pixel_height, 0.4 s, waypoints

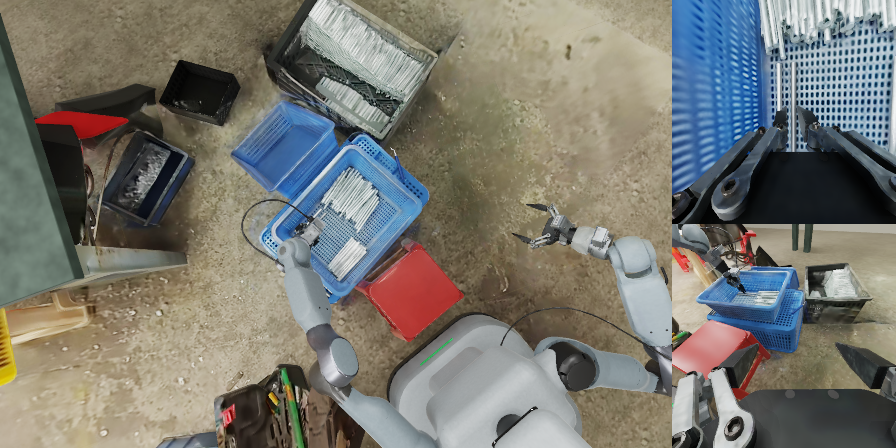R 567 1208 102, -71 60 37, 48 3 87, 101. L -87 1449 93, 13 93 34, 74 14 -66, 15. Camera 1728, 0 100 7, 100 0 0

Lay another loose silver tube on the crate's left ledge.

L313227258500500500501
